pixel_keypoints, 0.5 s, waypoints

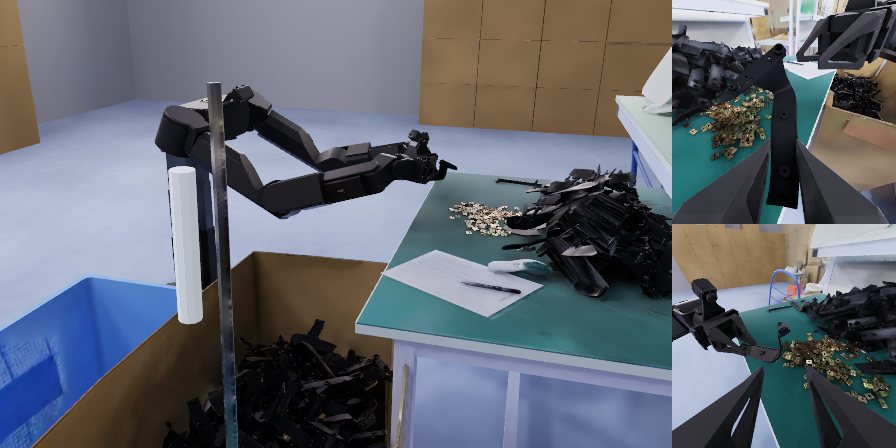R 265 -153 1816, 73 2 68, 65 27 -71, 49. L 288 -143 1961, 19 59 -78, -98 8 -17, 30. Camera 622, 0 -94 -34

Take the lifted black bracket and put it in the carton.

R579417526594418528615425526 L581402500590432501596431499
